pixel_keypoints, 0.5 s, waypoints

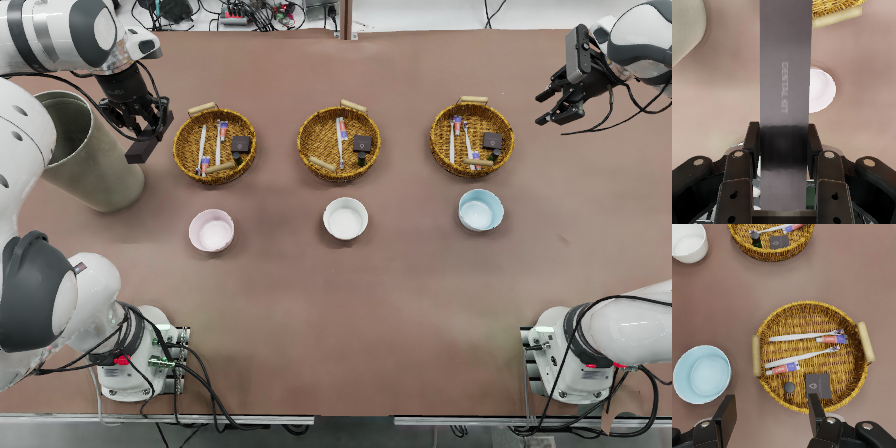R 476 -265 931, -40 26 88, 16 -92 35, 60. L -400 -190 863, 1 57 82, 100 -4 2, 35. Camera 1054, -1 -35 -94

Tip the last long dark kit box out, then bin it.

R753286500704353499703307501 L287293497316365496308365497
